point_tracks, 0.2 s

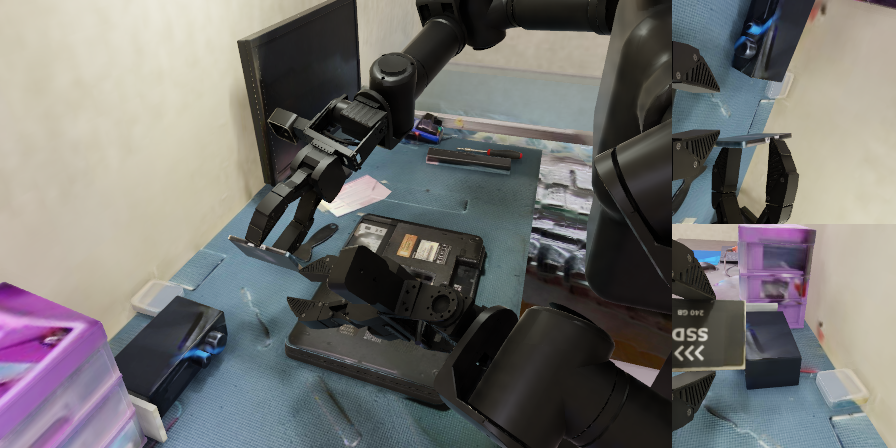R -108 39 745, -56 80 -23, 24 42 87, 69. L -42 89 681, -68 3 73, 37 -85 37, 36. Camera 604, 0 -82 -58
0: (309.4, 187.1, 0.773)
1: (251.8, 238.3, 0.706)
2: (274.0, 261.0, 0.783)
10: (369.1, 296.5, 0.593)
11: (313.0, 271.1, 0.691)
12: (296.5, 308.2, 0.670)

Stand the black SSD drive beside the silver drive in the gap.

0: (295.3, 191.7, 0.768)
1: (237.9, 243.7, 0.702)
2: (257.4, 264.7, 0.769)
10: (373.0, 286.8, 0.598)
11: (317.5, 261.6, 0.697)
12: (301.2, 298.5, 0.677)
